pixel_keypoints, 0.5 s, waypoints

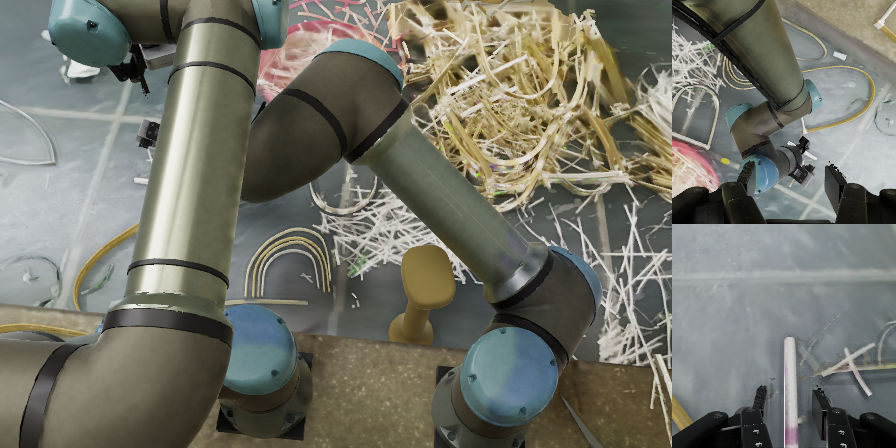R -381 -98 1399, -48 38 79, 15 -86 50, 40. L -241 -207 908, -6 38 92, -92 33 -20, 59. Camera 1191, 0 -50 -87

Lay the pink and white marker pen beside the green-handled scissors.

R341398505324441512327430498 L315198500303296499360270501
